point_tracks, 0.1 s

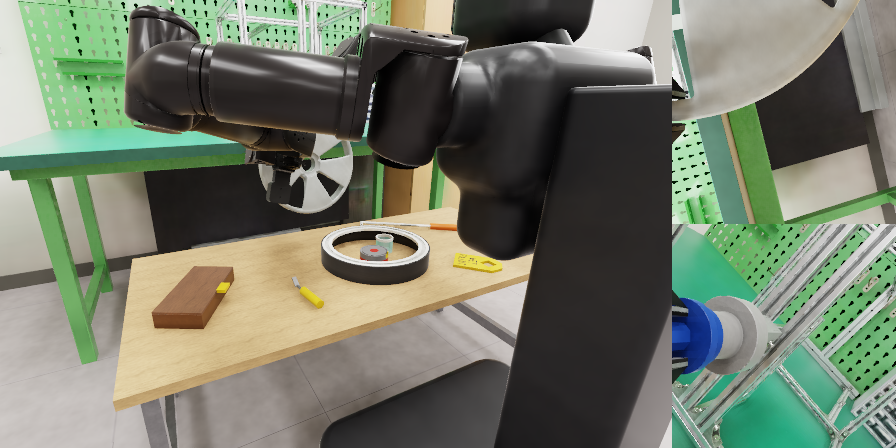R -19 -426 1055, -59 -8 81, 65 55 53, 26. L -193 -185 937, -49 -4 87, -87 -11 -49, 14. Camera 120, 0 -94 -33
0: (354.6, 72.6, 0.958)
1: (324.5, 77.3, 1.043)
2: (334.5, 89.0, 1.067)
10: (279.4, 148.5, 0.833)
11: (257.9, 153.8, 0.929)
12: (270.2, 156.4, 0.946)

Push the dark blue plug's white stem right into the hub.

0: (355.6, 72.4, 0.954)
1: (327.0, 79.1, 1.042)
2: (333.7, 87.0, 1.059)
10: (279.4, 148.5, 0.833)
11: (260.4, 154.4, 0.933)
12: (267.6, 155.9, 0.942)
